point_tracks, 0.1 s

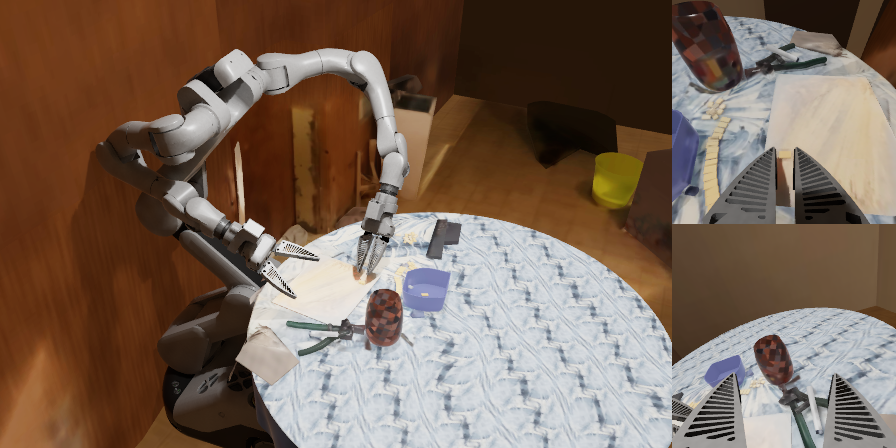R -82 140 1682, 87 50 -5, -45 72 -53, 119. L 88 138 1936, -30 95 -6, -89 -25 37, 22. Camera 1255, 0 -83 -56
0: (266.3, 254.1, 1.689)
1: (317.1, 257.2, 1.719)
2: (292.5, 297.0, 1.645)
10: (376.0, 231.7, 1.943)
11: (358.4, 267.1, 1.944)
12: (370.9, 270.9, 1.928)

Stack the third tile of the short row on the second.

10: (377.4, 231.7, 1.944)
11: (359.7, 267.1, 1.945)
12: (372.3, 271.0, 1.930)
